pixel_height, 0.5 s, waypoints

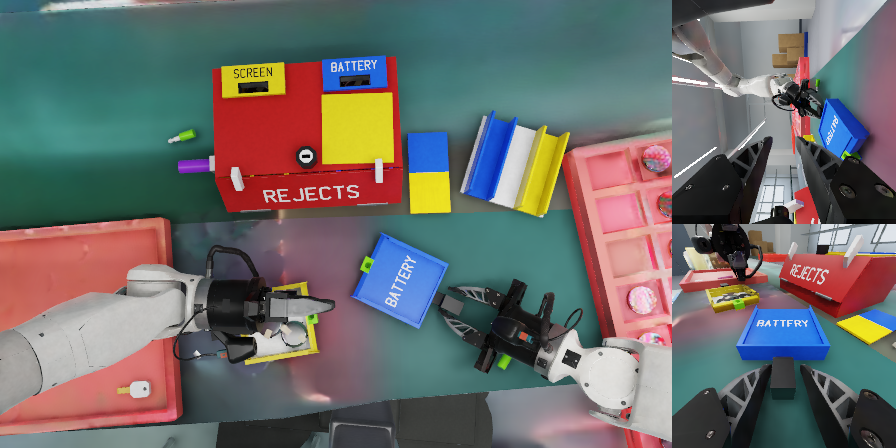R 142 853 -51, -79 50 37, 43 0 90, 36. L -55 738 -44, 100 0 -1, 0 100 2, 30. Camera 868, -5 99 9, 100 5 0

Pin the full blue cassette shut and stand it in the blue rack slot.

R449303012500500499471 L324304130500500500501
